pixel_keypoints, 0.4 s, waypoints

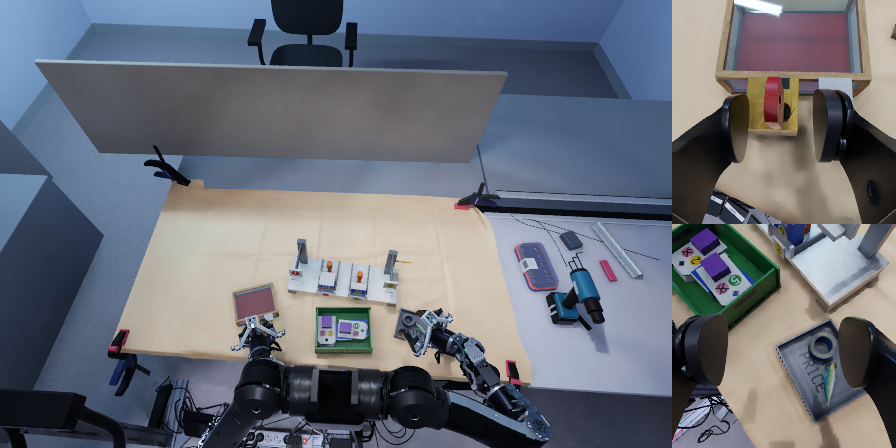R 224 292 1117, -61 -22 77, 71 -58 40, 75. L -257 322 1204, -28 -38 88, 95 -25 19, 44. Camera 1255, 1 -55 -83

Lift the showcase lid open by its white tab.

R608674500564666498586630502 L431720483438670483415681482
